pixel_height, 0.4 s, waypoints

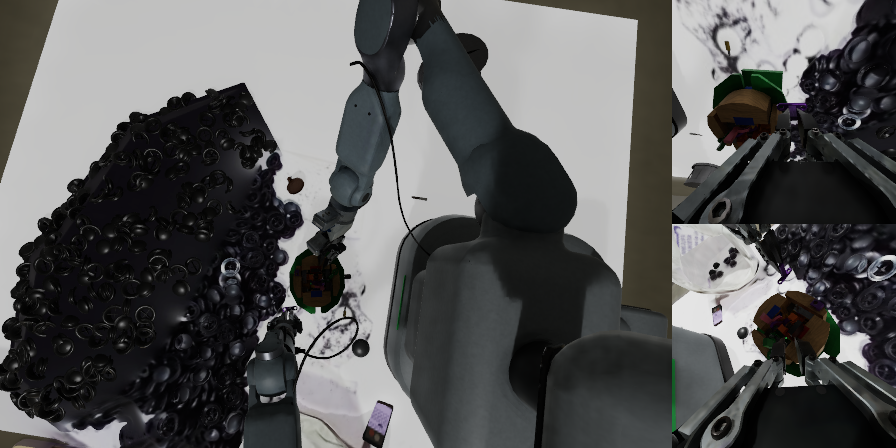R -40 963 -9, -25 73 -63, -72 29 63, 15. L -137 973 -146, -3 97 26, -99 0 -12, 10. Camera 1187, 0 99 12, 100 0 0

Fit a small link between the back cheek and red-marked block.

R319262218485501502499 L294292252499506501490
